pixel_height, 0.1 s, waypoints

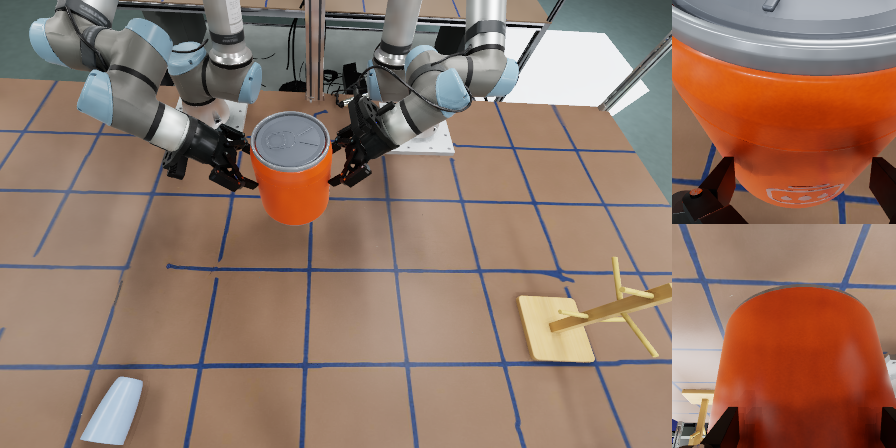R -142 574 462, 74 67 7, -8 -1 100, 89. L 16 575 477, -73 68 -7, -10 0 99, 89. Camera 817, 5 87 50, 100 -6 0

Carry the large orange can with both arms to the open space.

R274167246500500499499 L340165244501499500499
